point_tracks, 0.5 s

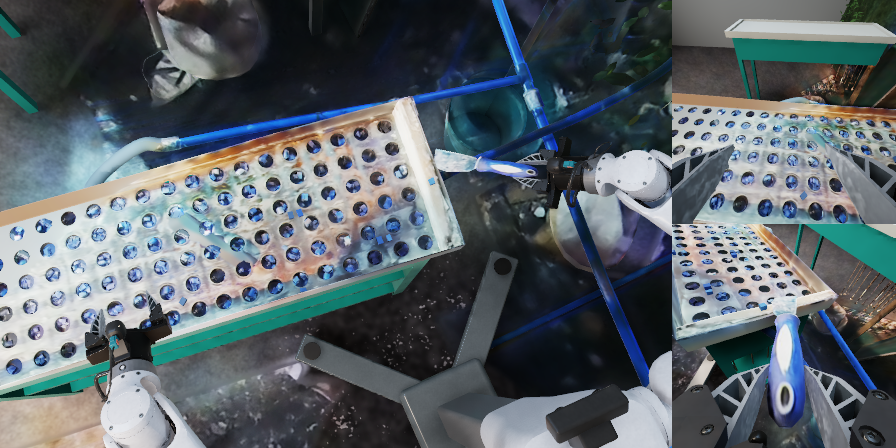R 381 -110 1398, -71 -12 70, 24 -97 8, 30. L -371 146 1196, -31 -62 72, 92 -37 8, 83. Camera 1465, 0 -21 -98
0: (575.3, 174.6, 1.315)
1: (517.3, 182.2, 1.397)
2: (522.5, 159.1, 1.400)
10: (133.2, 358.3, 1.110)
11: (154.0, 295.5, 1.200)
12: (98.9, 317.7, 1.192)

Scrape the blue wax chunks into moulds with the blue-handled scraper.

0: (578.3, 183.3, 1.312)
1: (522.4, 184.2, 1.397)
2: (524.3, 174.8, 1.398)
10: (133.2, 358.2, 1.110)
11: (154.0, 295.5, 1.200)
12: (98.9, 317.6, 1.192)
